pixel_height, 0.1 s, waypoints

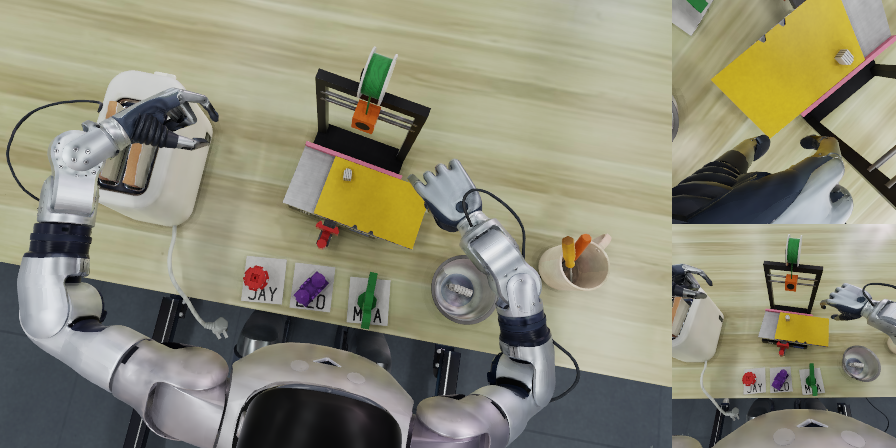R 153 664 167, -17 96 23, -52 -28 80, 27, tips -4 76 134, -2 117 133, -11 81 86, -26 81 86, -39 85 77. L -168 574 232, 85 48 -24, 27 1 96, 30, tips 2 75 134, 1 120 134, 12 82 88, 27 82 88, 40 86 80. Camera 819, 2 98 17, 100 -2 0

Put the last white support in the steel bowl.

R387180142501472473504t500501500i500499500 L208130244499501500503t500501500i500499500
